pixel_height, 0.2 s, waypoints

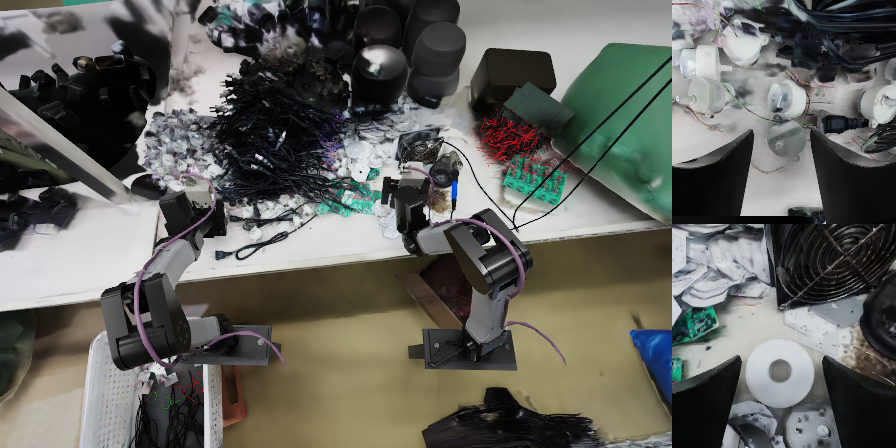R 180 895 474, 5 32 94, 100 -2 -5, 76. L -359 888 363, 1 71 70, 100 0 -1, 54. Camera 920, -1 93 37, 100 2 0

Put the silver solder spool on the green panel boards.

R401186024500500500499 L216221031500501500499
